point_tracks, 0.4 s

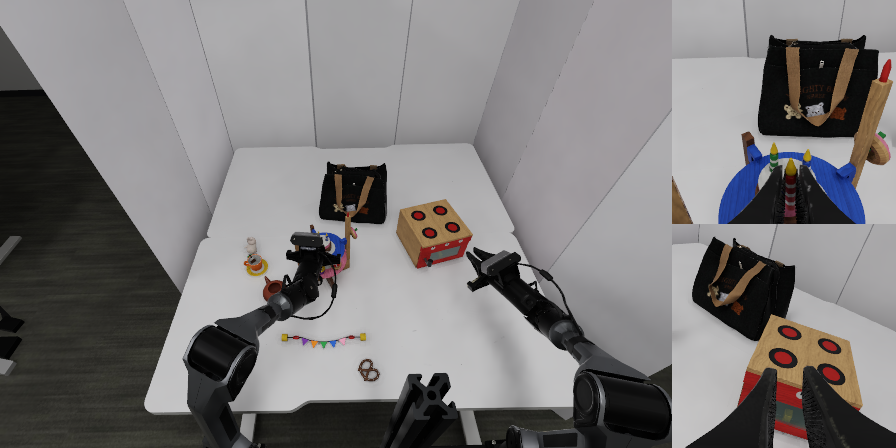R 359 79 871, -38 -53 76, 86 -51 8, 15. L -49 51 948, 14 -49 86, 99 8 -12, 6. Camera 961, -2 -68 -73
0: (509.7, 285.0, 0.780)
1: (468.4, 257.8, 0.870)
2: (479.4, 250.8, 0.872)
10: (309.8, 267.5, 0.845)
11: (323.1, 242.4, 0.946)
12: (314.2, 241.7, 0.949)

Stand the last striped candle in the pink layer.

0: (491.9, 294.2, 0.778)
1: (440.1, 279.6, 0.841)
2: (446.4, 270.6, 0.859)
10: (311.4, 263.9, 0.872)
11: (322.5, 238.5, 0.972)
12: (315.7, 238.0, 0.974)
